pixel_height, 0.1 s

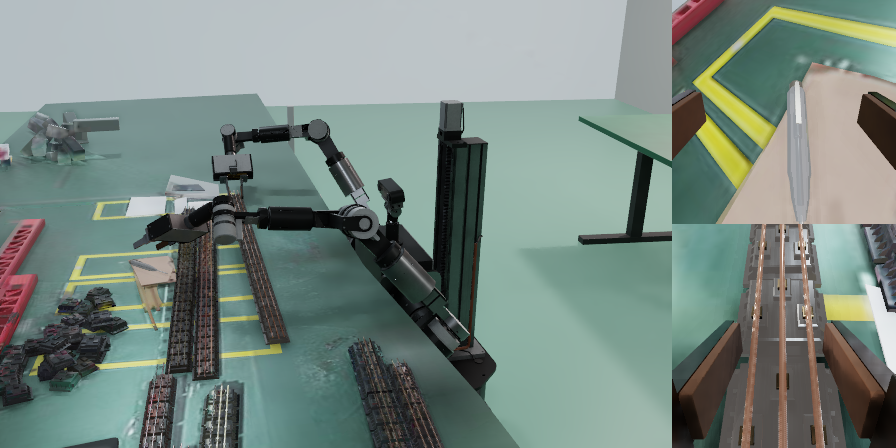R -353 798 2484, 17 61 -78, -98 0 -21, 39. L -516 756 1900, -78 53 33, 56 35 75, 73. Base. Camera 835, 0 34 94, 100 0 0

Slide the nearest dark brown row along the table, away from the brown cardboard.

R236196037500500500461 L152246079498502498501 B500500500
